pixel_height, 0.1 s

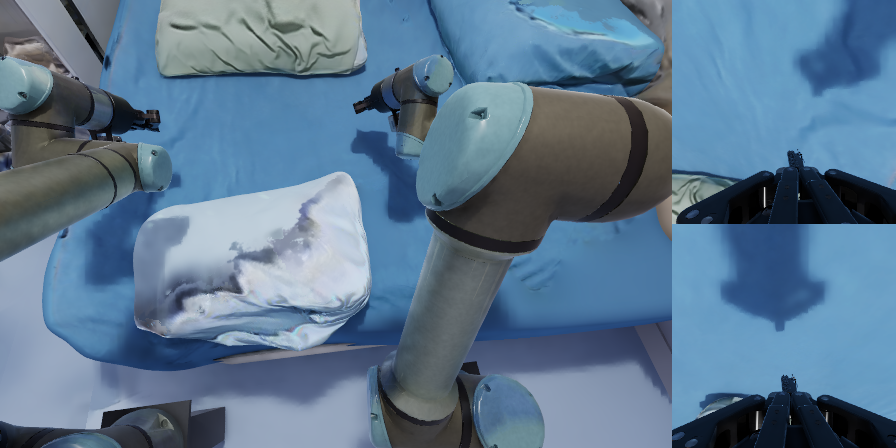R 117 656 696, -35 78 53, -84 -1 -54, 0. L -389 603 540, 12 83 55, -98 17 -5, 0. Camera 759, 6 89 44, 100 -7 0

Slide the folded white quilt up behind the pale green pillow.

R362107108499498499501 L151129160498500499500
